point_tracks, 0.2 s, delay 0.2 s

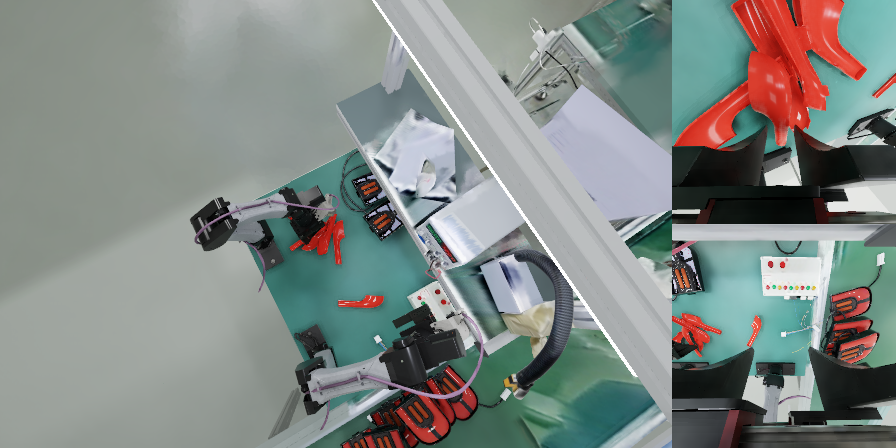R 213 294 903, 40 -2 92, 49 85 -19, 87. L -113 48 1247, 28 48 83, 49 68 -55, 42. Camera 1252, 0 -23 -97
0: (406.8, 351.2, 0.793)
1: (405.5, 316.5, 0.914)
2: (427.1, 353.3, 0.893)
10: (292.6, 221.4, 1.147)
11: (309.0, 243.2, 1.230)
12: (301.6, 231.4, 1.264)

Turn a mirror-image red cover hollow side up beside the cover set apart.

0: (396.7, 338.8, 0.810)
1: (397.3, 300.8, 0.917)
2: (409.7, 328.7, 0.924)
10: (292.6, 221.5, 1.146)
11: (306.6, 239.2, 1.240)
12: (304.2, 235.4, 1.251)
